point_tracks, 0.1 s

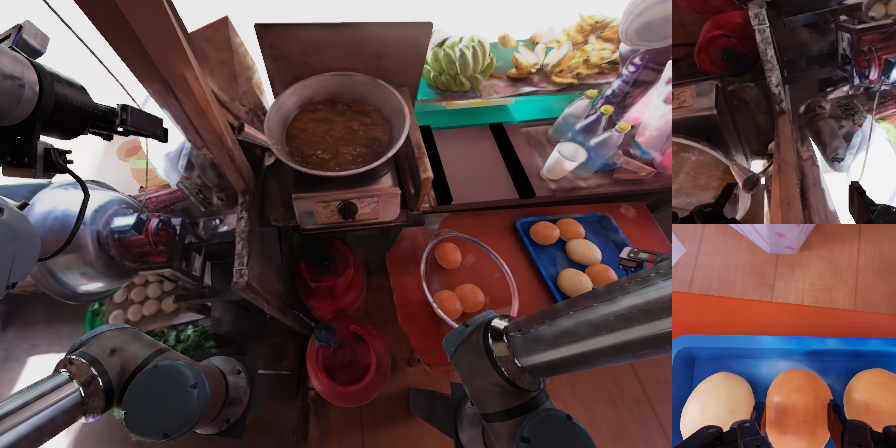R 756 201 740, 8 60 79, -98 19 -5, 52. L -317 -144 463, 9 -4 100, -99 -7 8, 88. Camera 843, -5 -46 -89
0: (669.0, 281.6, 0.645)
1: (642.8, 299.4, 0.742)
2: (616.6, 305.1, 0.739)
10: (61.7, 107.7, 0.344)
11: (107.9, 133.2, 0.468)
12: (170.5, 136.5, 0.459)

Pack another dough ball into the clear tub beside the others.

0: (658.5, 284.5, 0.666)
1: (634.3, 301.2, 0.763)
2: (609.1, 307.2, 0.759)
